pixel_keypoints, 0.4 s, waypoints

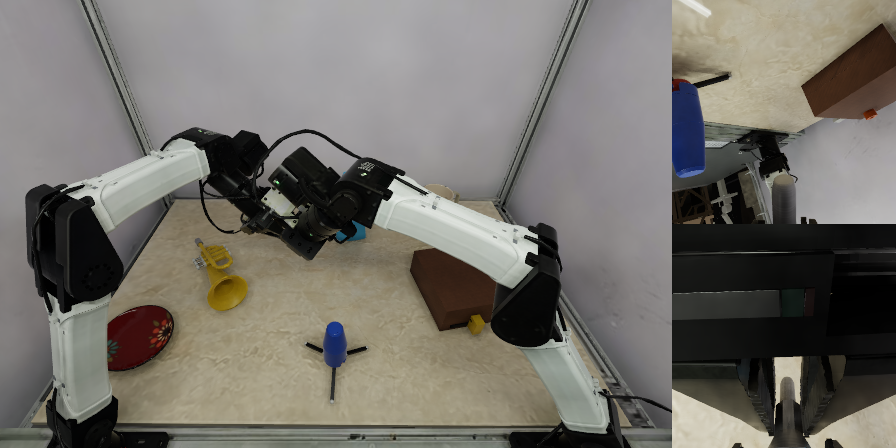R -71 24 627, -37 23 90, 52 -75 40, 35. L -87 25 655, 70 65 31, 52 -75 40, 12. Camera 659, 0 -77 -64

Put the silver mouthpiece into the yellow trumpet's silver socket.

R485496500462523512468511489 L411459499460513495455525503
